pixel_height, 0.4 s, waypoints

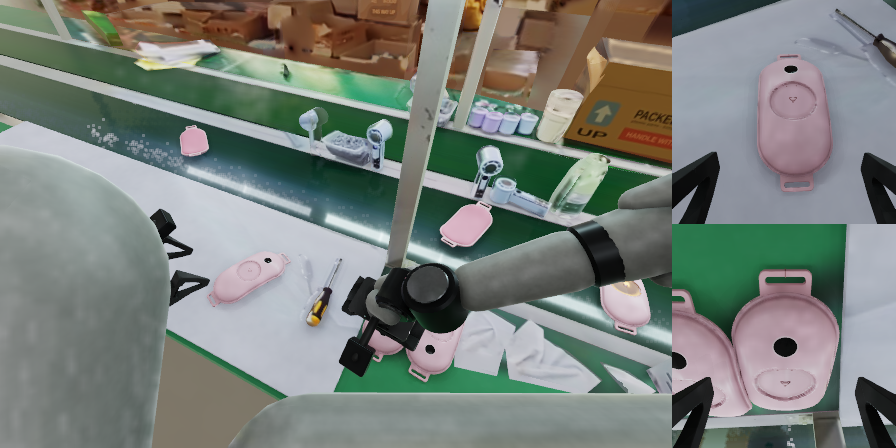R 88 558 297, 14 96 22, -84 0 55, 89. L -275 512 389, 65 60 47, 58 0 -81, 89. Base. Camera 630, 0 71 70, 100 0 0

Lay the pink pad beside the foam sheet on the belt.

R383329044500500500501 L194267118500500500501 B500500500
